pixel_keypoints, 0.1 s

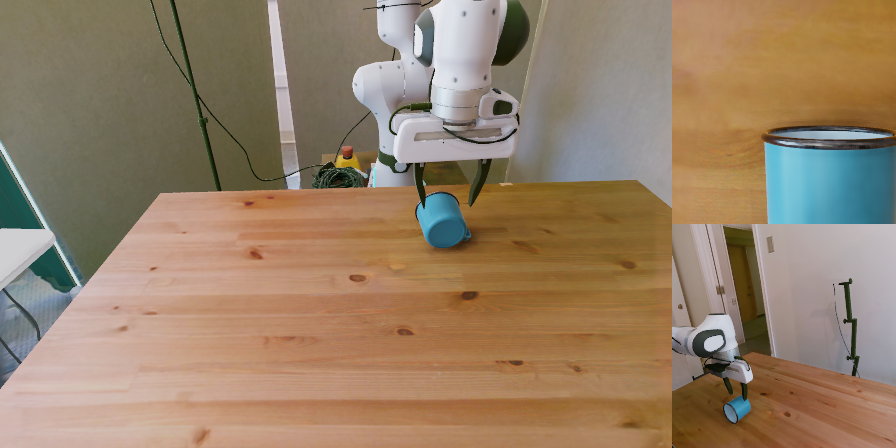R 206 -42 728, 5 83 55, 100 -5 -2, 84. Camera 480, -5 -83 -56

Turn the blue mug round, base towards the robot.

R615401521579491520637486520
